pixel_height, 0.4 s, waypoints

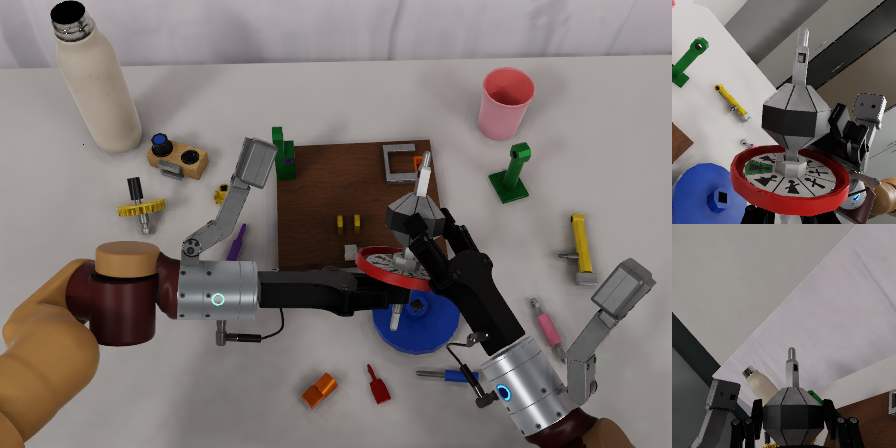R 92 606 361, -50 -23 83, 55 66 52, 54. L 59 661 315, 98 18 8, 19 -73 -66, 20. Camera 774, 0 86 51, 100 0 0

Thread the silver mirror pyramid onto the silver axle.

R428231162500499500497 L393283120501498498480
